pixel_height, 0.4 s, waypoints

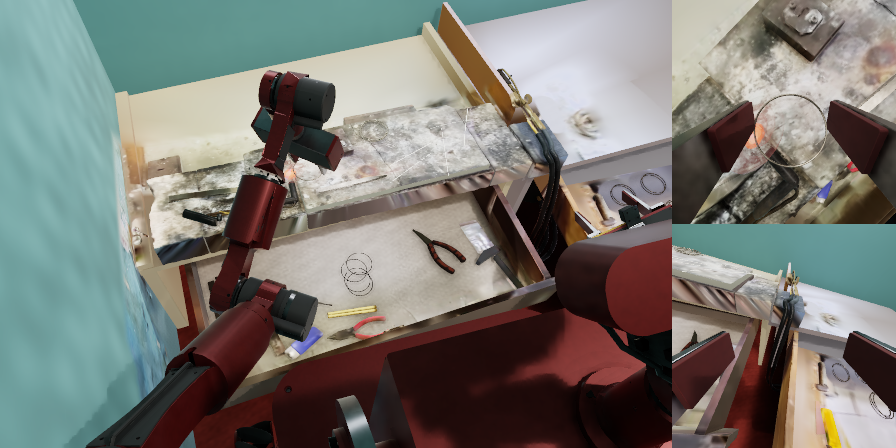R 517 818 577, -24 34 91, 91 -25 34, 92. L -51 817 693, 16 94 31, 89 0 -46, 60. Camera 1233, 0 83 55, 100 0 0

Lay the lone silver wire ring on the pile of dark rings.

R604209415 L309159430501499499490
